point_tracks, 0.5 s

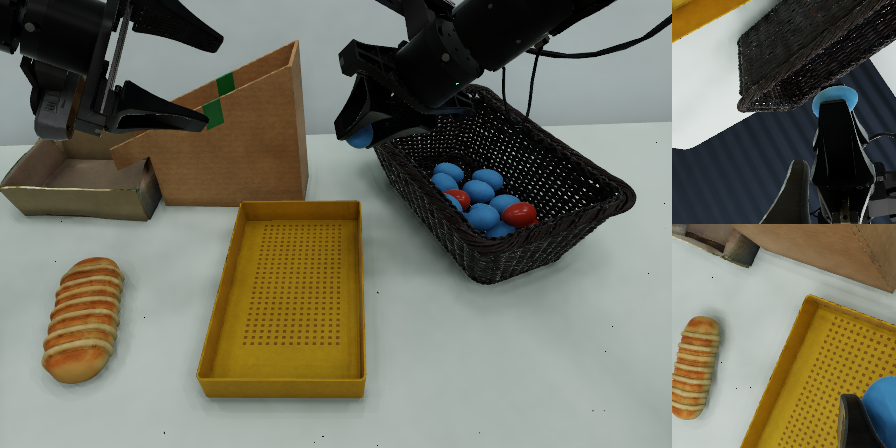R 22 -91 471, -61 40 68, 78 13 62, 26. L -116 -122 418, 84 22 49, 6 -95 32, 73. Camera 416, -2 -75 -66
0: (456.8, 46.6, 0.389)
1: (340.3, 121.8, 0.457)
2: (376.4, 134.0, 0.485)
10: (36.3, 18.9, 0.359)
11: (206.3, 34.1, 0.432)
12: (189.4, 128.0, 0.403)

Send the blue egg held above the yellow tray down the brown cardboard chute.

0: (413.5, 42.0, 0.365)
1: (286.3, 103.4, 0.426)
2: (315.0, 118.8, 0.451)
10: (32.9, 37.7, 0.353)
11: (205.6, 43.2, 0.424)
12: (195.7, 135.4, 0.391)
